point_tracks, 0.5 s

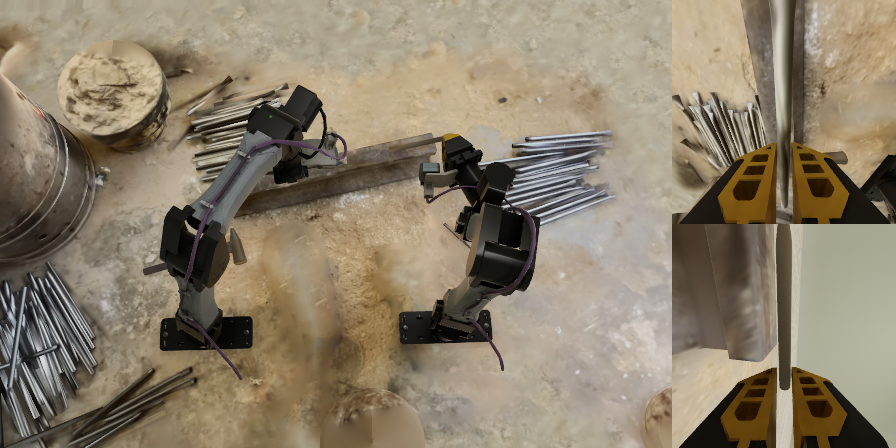R 245 -183 1229, -39 -81 43, -6 -45 -89, 10. L -91 -118 1168, 4 18 98, 16 97 -19, 10. Camera 1248, 0 -25 -97
0: (473.7, 183.6, 1.177)
1: (446.0, 144.9, 1.242)
2: (447.6, 137.1, 1.215)
10: (285.2, 150.1, 1.050)
11: (293.8, 174.7, 1.165)
12: (291.7, 161.3, 1.171)

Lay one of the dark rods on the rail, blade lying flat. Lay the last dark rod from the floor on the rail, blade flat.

0: (472.6, 184.2, 1.184)
1: (445.3, 141.1, 1.233)
2: (446.6, 136.7, 1.214)
10: (288.7, 147.3, 1.088)
11: (295.0, 171.5, 1.203)
12: (293.2, 162.9, 1.207)
